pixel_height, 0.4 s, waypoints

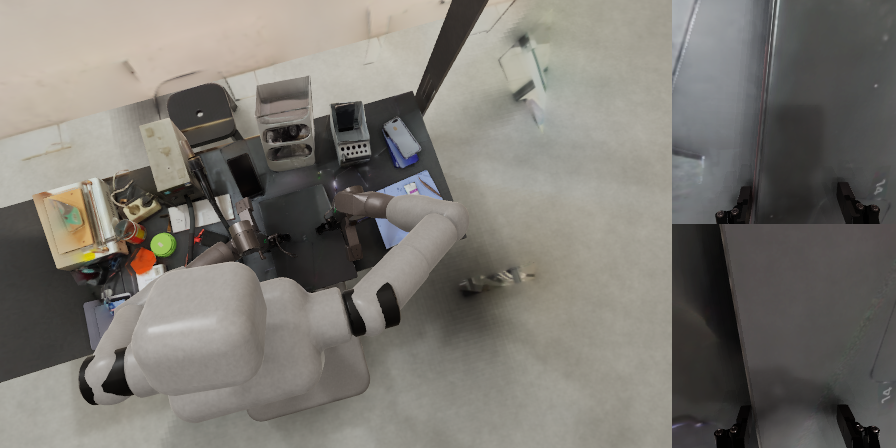R -17 1412 283, -26 96 -10, -93 -28 -24, 70. L -192 1411 234, 25 96 12, 86 -28 42, 70. Camera 1449, 0 98 21, 100 0 0

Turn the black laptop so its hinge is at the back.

R319230047497471507500 L287249058503473492500
